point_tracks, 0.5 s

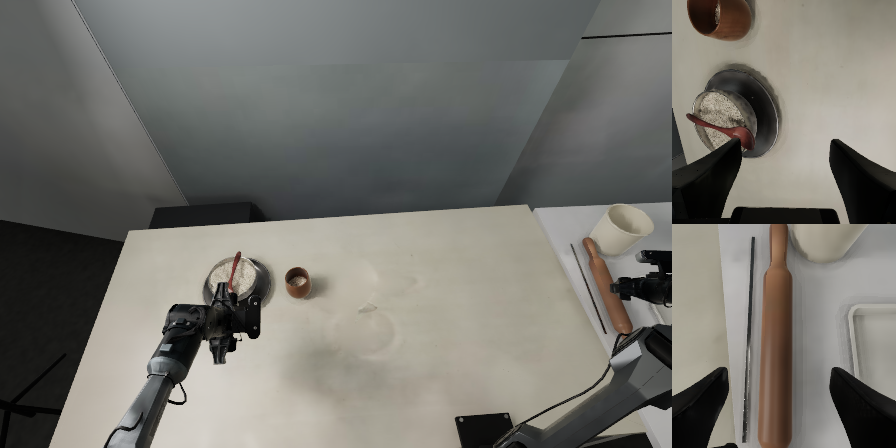R 751 164 891, 12 16 98, 99 4 -13, 79. L -236 223 802, 1 27 96, 4 96 -27, 70. Camera 914, -2 -63 -78
0: (672.0, 290.1, 0.773)
1: (611.9, 287.6, 0.897)
2: (654.9, 290.0, 0.885)
10: (214.0, 322.2, 0.686)
11: (231.4, 342.9, 0.790)
12: (233.0, 301.9, 0.814)

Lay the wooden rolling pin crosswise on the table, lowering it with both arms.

0: (652.3, 294.9, 0.828)
1: (600.3, 292.8, 0.949)
2: (632.8, 295.2, 0.942)
10: (214.0, 322.2, 0.686)
11: (231.4, 343.0, 0.790)
12: (233.0, 301.8, 0.814)
